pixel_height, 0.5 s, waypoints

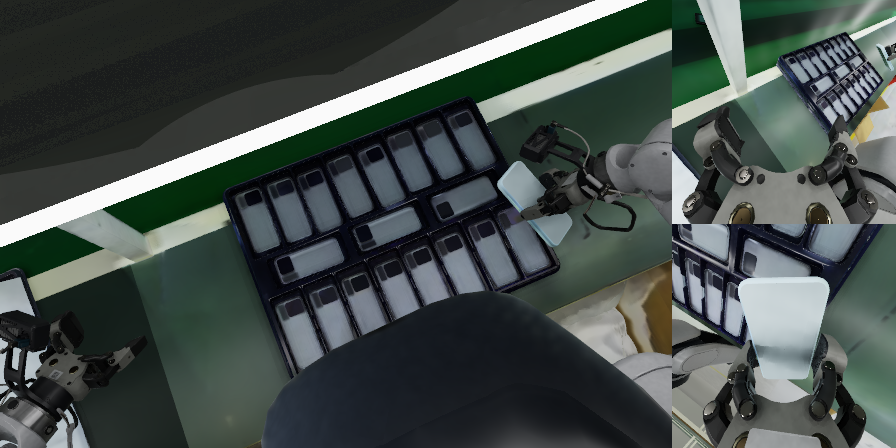R 366 897 269, -45 89 -1, 63 33 70, 82. L -341 792 40, 38 49 78, 91 -33 -24, 121. Camera 1015, 0 97 24, 100 0 0

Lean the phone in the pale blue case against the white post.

R469221149494489540479 L162302231503521475500
